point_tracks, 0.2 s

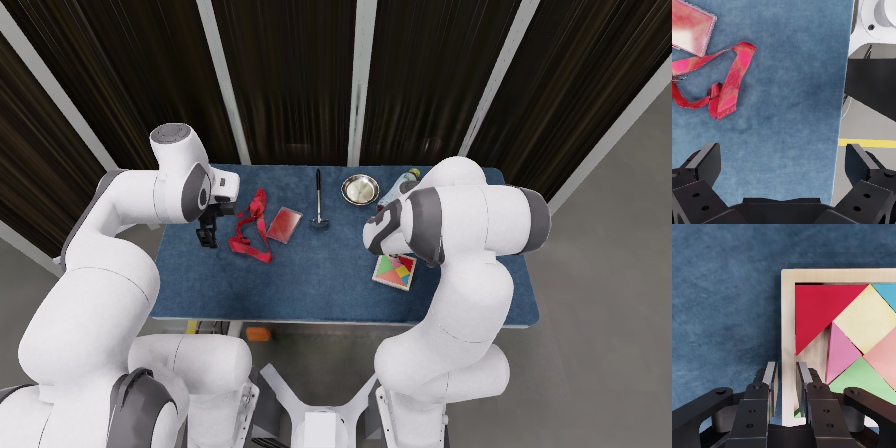R 189 86 1249, -1 53 85, -33 80 -51, 15. L -296 14 966, -1 54 84, 2 84 -54, 85. Camera 1127, 1 -53 -85
0: (400.5, 231.5, 1.148)
1: (396.2, 246.3, 1.258)
2: (393.5, 255.3, 1.241)
10: (203.5, 201.2, 0.865)
11: (213.8, 248.0, 0.938)
12: (220.0, 212.1, 0.994)

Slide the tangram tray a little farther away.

0: (400.5, 231.4, 1.148)
1: (395.7, 248.1, 1.254)
2: (394.1, 253.3, 1.244)
